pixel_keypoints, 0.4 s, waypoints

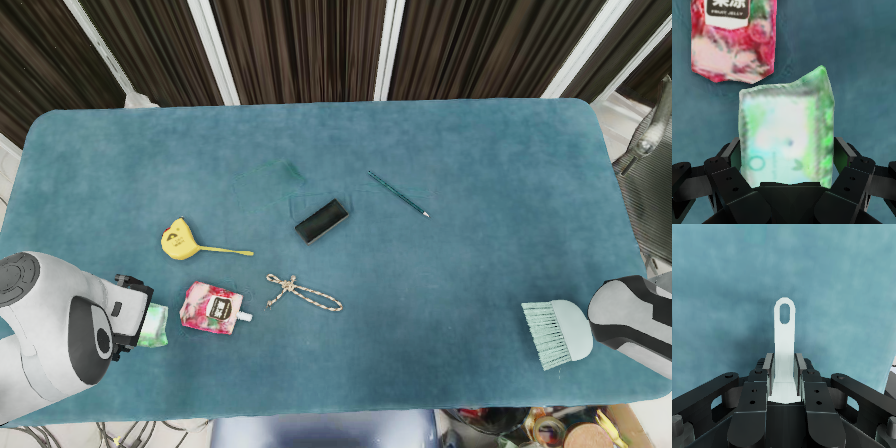R 499 184 798, -1 37 93, 18 92 -36, 18. L -375 184 792, 0 37 93, -15 92 -37, 76. Camera 878, 0 -36 -93

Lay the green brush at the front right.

R794643539752649529756665538 L262680530289712537300666517
